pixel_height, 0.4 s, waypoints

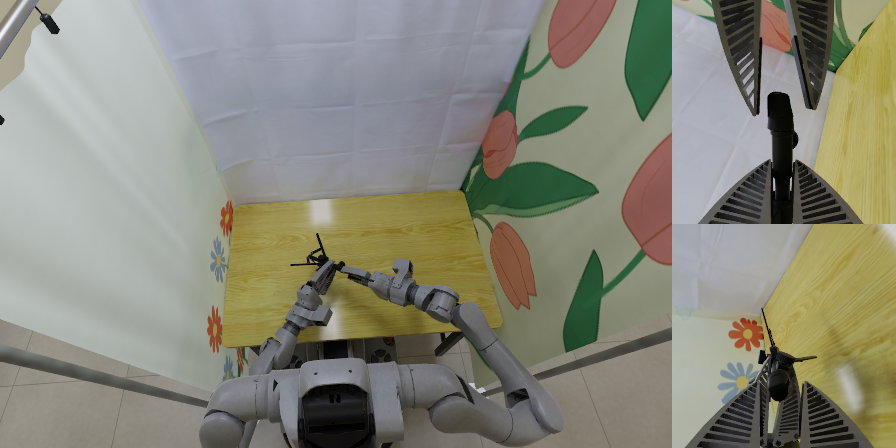R 16 1117 474, -76 46 46, 45 88 -15, 39. L -41 1146 516, 50 2 87, 32 93 -20, 19. Camera 1313, -2 86 51, 100 2 0

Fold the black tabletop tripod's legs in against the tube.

R346271194501500500461 L332266167500500500481
